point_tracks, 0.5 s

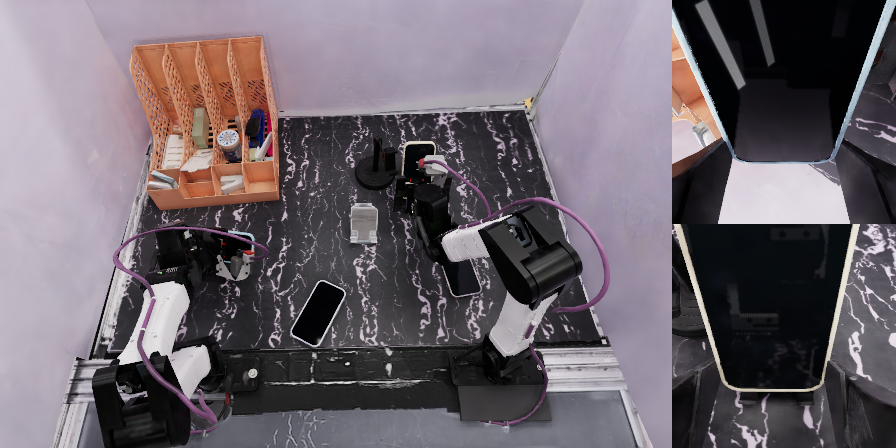R 202 -88 1061, 0 -69 73, 100 -2 -2, 76. L -318 47 993, 10 -23 97, -10 97 24, 76. Camera 957, -3 -50 -86
0: (423.4, 221.5, 0.974)
1: (397.1, 189.1, 1.062)
2: (435.5, 188.4, 1.060)
10: (176.9, 259.9, 0.876)
11: (200.0, 263.4, 1.004)
12: (201.1, 224.4, 0.981)

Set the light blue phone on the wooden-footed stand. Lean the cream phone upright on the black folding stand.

0: (422.7, 225.7, 0.995)
1: (406.5, 190.2, 1.075)
2: (428.3, 190.3, 1.074)
10: (182.7, 266.0, 0.897)
11: (206.8, 256.8, 1.019)
12: (206.7, 235.8, 1.002)
